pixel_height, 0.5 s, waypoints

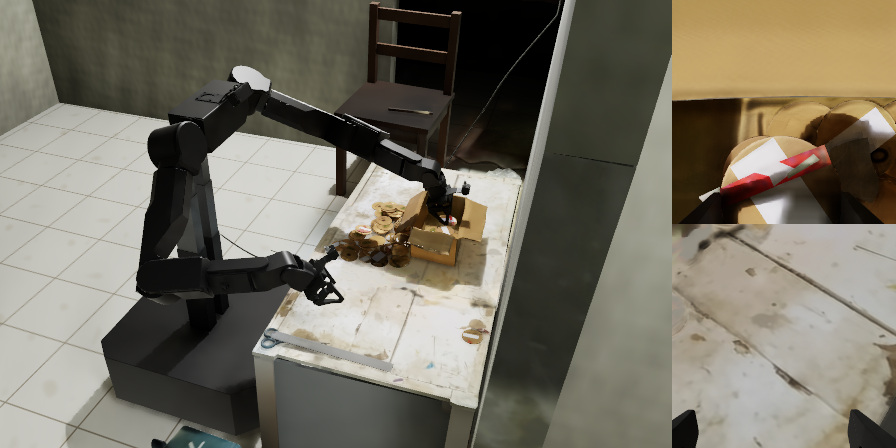R -2 1069 1255, 72 65 24, 31 0 -95, 67. L 359 1136 1699, 37 92 -10, -29 1 -96, 54. Camera 1210, 0 56 83, 100 0 0

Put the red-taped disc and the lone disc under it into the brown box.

R335291141500500500501 L447224049499499500496
